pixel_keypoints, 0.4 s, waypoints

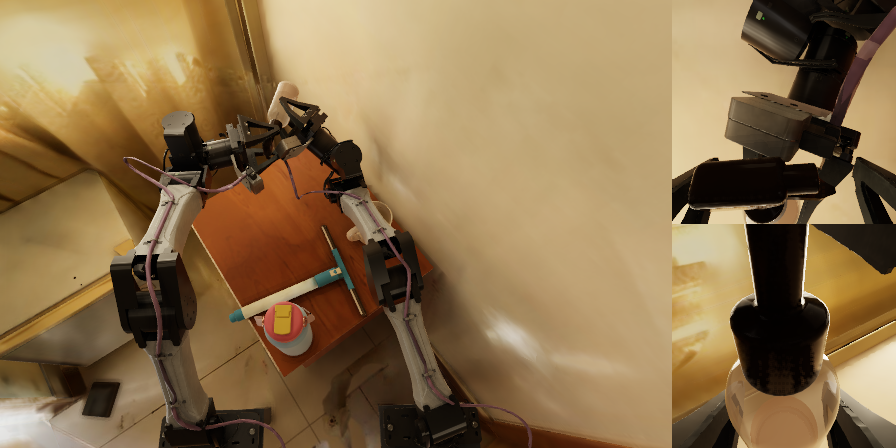R -120 -249 835, -76 -62 -20, 48 -34 -81, 48. L -130 -172 811, 95 -25 20, -8 41 91, 83. Camera 927, 2 -39 -92

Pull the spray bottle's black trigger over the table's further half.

R487383495443333473447323514 L377397494436401497433354489
